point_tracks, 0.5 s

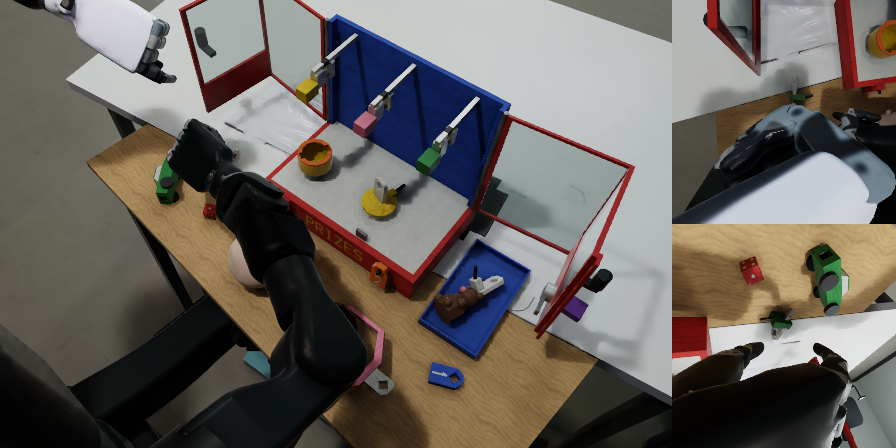R -216 -99 922, -3 -1 100, -89 -45 -4, 51, tips -22 99 166, -25 168 181, -27 98 112, -47 103 114, -63 103 107. L -257 -228 846, 20 39 90, 68 60 -41, 31, tips 48 108 158, 49 163 163, 42 111 102, 62 113 95, 78 117 89. Camera 821, 0 -54 -84
0: (186.7, 155.2, 0.802)
1: (223.2, 173.0, 0.924)
2: (184.1, 153.1, 0.921)
3: (-0.022, 0.099, 0.166)
4: (-0.025, 0.168, 0.181)
5: (-0.027, 0.098, 0.112)
6: (-0.047, 0.103, 0.114)
7: (-0.063, 0.103, 0.107)
10: (120.0, 13.9, 0.738)
11: (173.4, 80.2, 0.835)
12: (154.6, 63.5, 0.856)
13: (0.048, 0.108, 0.158)
14: (0.049, 0.163, 0.163)
15: (0.042, 0.111, 0.102)
16: (0.062, 0.113, 0.095)
17: (0.078, 0.117, 0.089)

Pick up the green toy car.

0: (154.2, 142.4, 0.808)
1: (199.2, 156.8, 0.929)
2: (154.3, 144.1, 0.927)
3: (-0.022, 0.100, 0.166)
10: (120.0, 13.9, 0.738)
11: (172.9, 79.8, 0.836)
12: (155.1, 63.9, 0.856)
13: (0.048, 0.109, 0.158)
